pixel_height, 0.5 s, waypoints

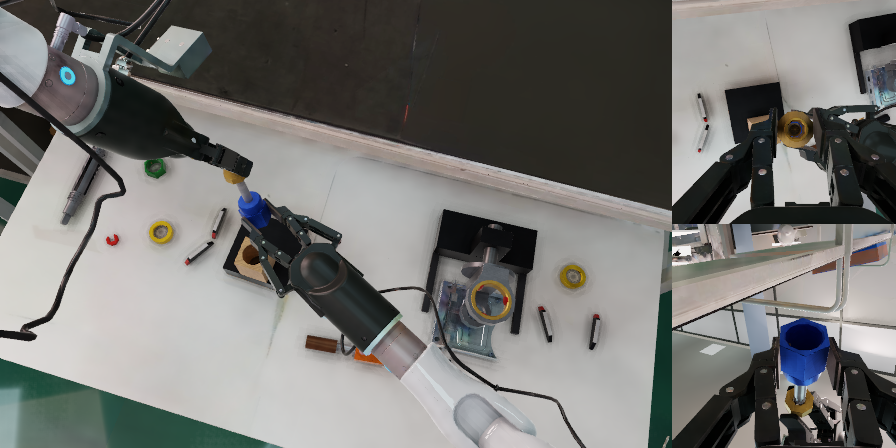R -108 701 275, -72 -1 70, -69 -7 -72, 35. L -130 611 310, 40 90 18, 85 -29 -44, 29. Camera 931, 0 94 35, 100 0 0

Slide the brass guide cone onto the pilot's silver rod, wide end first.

R259216230500500500465 L238174302500500500471
